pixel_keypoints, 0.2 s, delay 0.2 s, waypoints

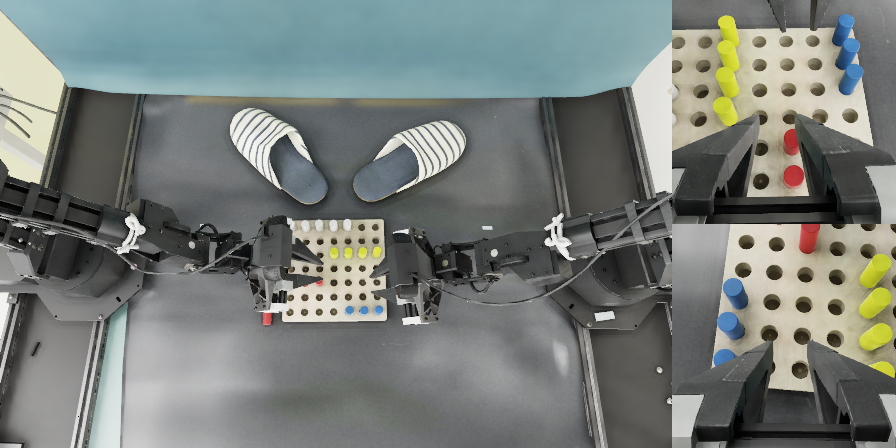R 73 103 728, -69 25 67, -8 -96 28, 21. L -37 80 720, 80 19 57, -1 95 -30, 22. Camera 783, -1 -30 -95

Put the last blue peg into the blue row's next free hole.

R607586427572623477558586466 L395521533458552531460522529
